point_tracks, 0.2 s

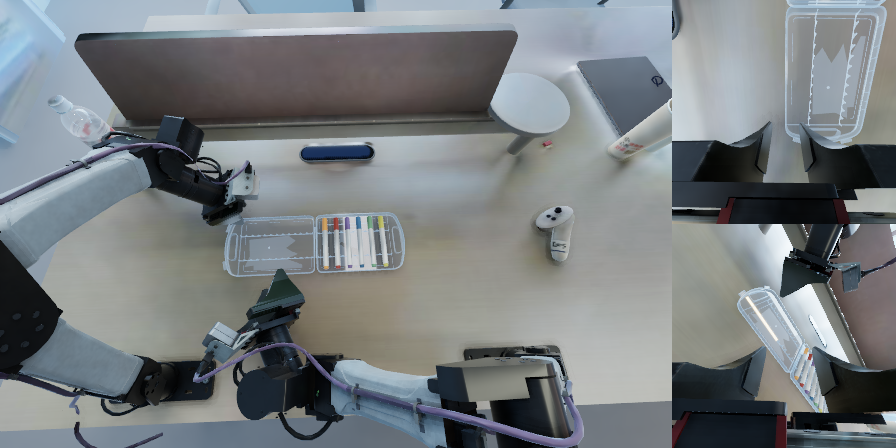R -130 124 535, -47 -76 45, 51 -65 -56, 74. L -221 -28 626, 58 27 76, 5 93 -37, 43. Camera 625, 0 -36 -93
0: (295.2, 343.5, 0.481)
1: (262.6, 297.7, 0.561)
2: (280.3, 273.2, 0.508)
10: (190.4, 193.7, 0.535)
11: (240.5, 224.5, 0.615)
12: (242.7, 200.2, 0.638)

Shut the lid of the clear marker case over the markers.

0: (295.3, 343.4, 0.481)
1: (262.6, 297.6, 0.561)
2: (280.3, 273.2, 0.508)
10: (199.8, 197.1, 0.553)
11: (247.1, 225.9, 0.634)
12: (249.0, 204.0, 0.656)
